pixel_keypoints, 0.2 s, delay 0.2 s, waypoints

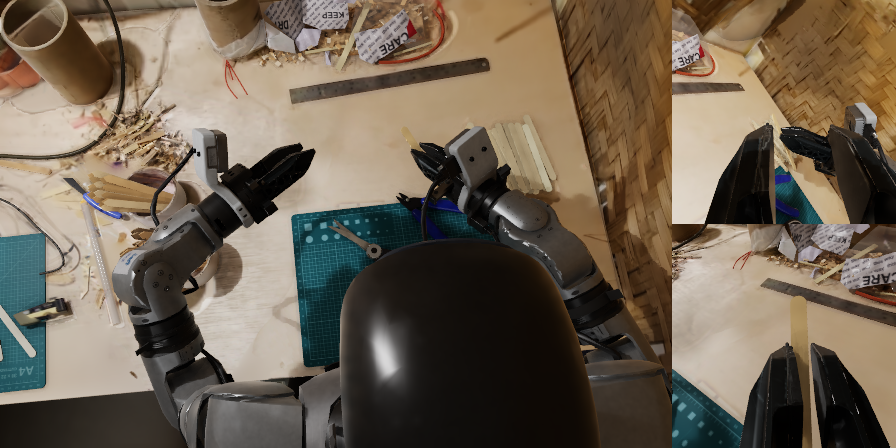R 114 -96 711, -62 -58 53, 76 -61 22, 9. L -42 -83 625, 76 -62 21, 46 28 -84, 31. Camera 759, -2 -28 -96

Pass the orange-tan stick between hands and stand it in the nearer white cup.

R620483475538409454551389448 L383490501473401504457392498
